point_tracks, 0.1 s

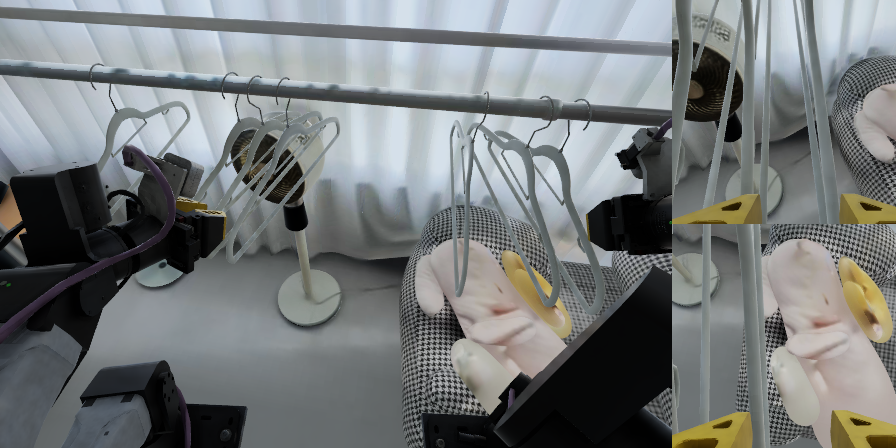R 361 2 479, 3 5 100, 100 -6 -3, 30. L -178 -13 513, 43 -32 84, 88 35 -32, 28. Camera 568, -1 -67 -74
0: (701.5, 220.4, 0.359)
1: (593.4, 227.0, 0.480)
2: (632.1, 224.6, 0.478)
10: (131.6, 246.7, 0.412)
11: (222.5, 220.7, 0.505)
12: (195.8, 208.8, 0.521)

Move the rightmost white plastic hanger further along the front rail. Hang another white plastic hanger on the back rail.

0: (694.4, 224.7, 0.360)
1: (582.4, 229.8, 0.479)
2: (619.5, 227.9, 0.481)
10: (141.8, 254.1, 0.418)
11: (227.4, 224.8, 0.514)
12: (199.0, 214.2, 0.528)
